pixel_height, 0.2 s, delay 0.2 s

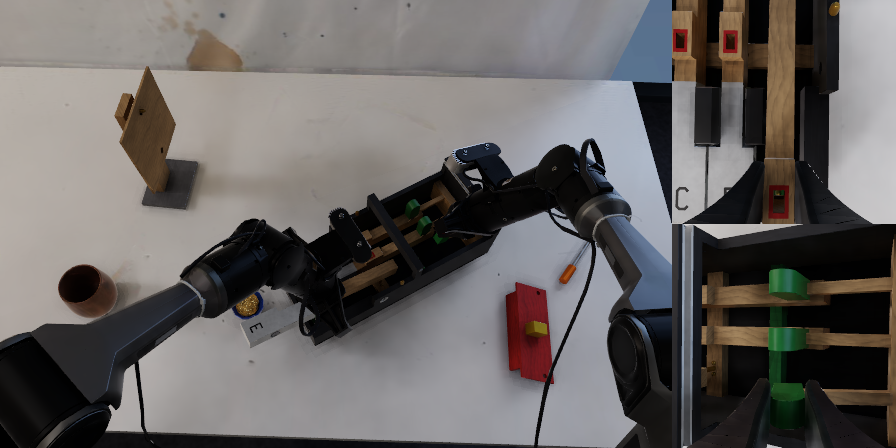R 171 749 385, -49 86 14, 81 39 45, 18. L -8 753 284, 30 94 16, 48 -1 -88, 16. Camera 875, 0 89 46, 100 0 0

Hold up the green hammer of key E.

R449226125500500500496 L358277116500500500484
